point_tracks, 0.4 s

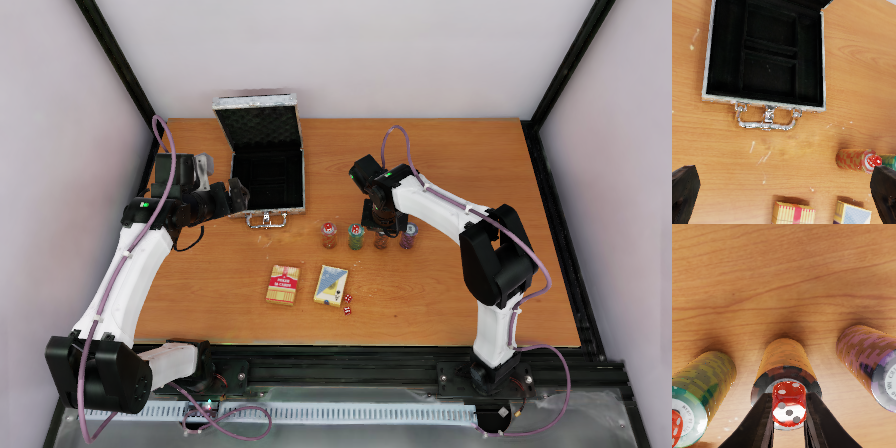R 116 4 1014, 7 29 95, 99 13 -11, 15. L -235 -51 897, 26 -15 95, 92 -26 -30, 89. Camera 965, -2 -51 -86
0: (386.1, 209.9, 0.899)
1: (376.9, 224.9, 1.016)
2: (391.2, 226.8, 1.012)
10: (193.5, 206.8, 0.783)
11: (248.2, 193.1, 0.881)
12: (205.4, 207.4, 0.913)

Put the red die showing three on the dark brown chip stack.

0: (386.2, 209.9, 0.900)
1: (371.3, 224.4, 1.018)
2: (396.1, 227.9, 1.011)
10: (193.4, 206.7, 0.783)
11: (248.1, 193.0, 0.881)
12: (205.4, 207.3, 0.913)
